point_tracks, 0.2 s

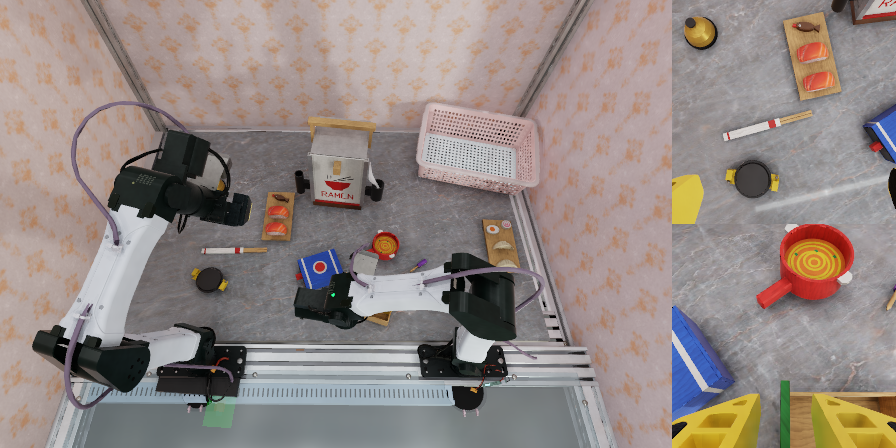R 58 138 898, 23 -21 95, 95 27 -17, 26. L -243 -38 777, 9 4 99, 98 18 -10, 93. Camera 939, 1 -50 -86
0: (350.7, 301.7, 0.784)
1: (351.1, 278.4, 0.902)
2: (369.5, 284.2, 0.894)
10: (191.6, 199.7, 0.657)
11: (245.1, 210.7, 0.771)
12: (193.6, 201.2, 0.782)

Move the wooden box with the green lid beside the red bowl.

0: (350.9, 301.6, 0.782)
1: (351.2, 278.2, 0.900)
2: (369.2, 283.9, 0.892)
10: (191.7, 199.6, 0.657)
11: (245.1, 210.7, 0.771)
12: (193.5, 201.2, 0.782)
